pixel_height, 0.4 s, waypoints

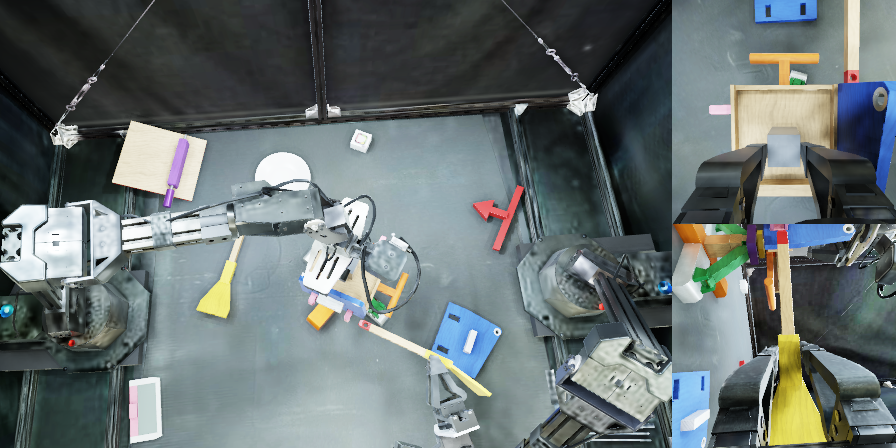R 153 837 39, -34 -1 94, 2 -100 -1, 20. L 10 795 196, 24 96 -11, -43 0 -90, 28. Camera 981, -1 95 32, 100 1 0

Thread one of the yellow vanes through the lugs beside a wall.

R430358142499501500480 L347264186500500500472
